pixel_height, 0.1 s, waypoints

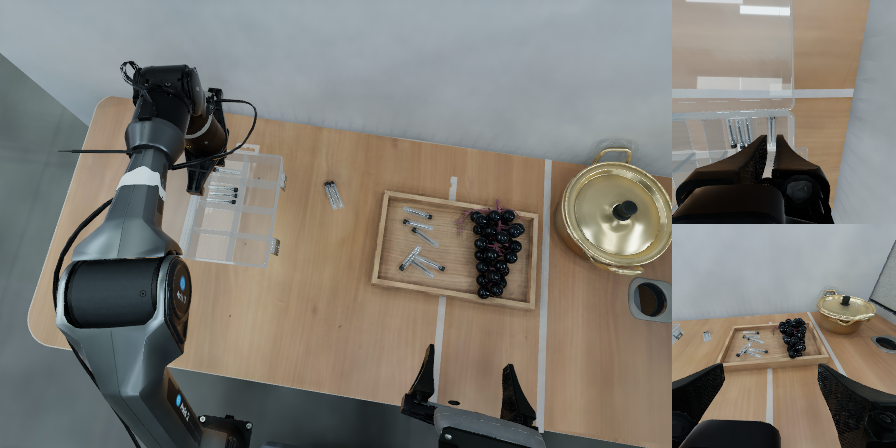R 171 619 -16, 19 39 90, 97 5 -23, 99. L -198 689 308, 0 100 7, 13 -6 99, 12. Camera 750, 0 96 27, 100 0 0

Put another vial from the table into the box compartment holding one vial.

R470365131 L243163069499529501514
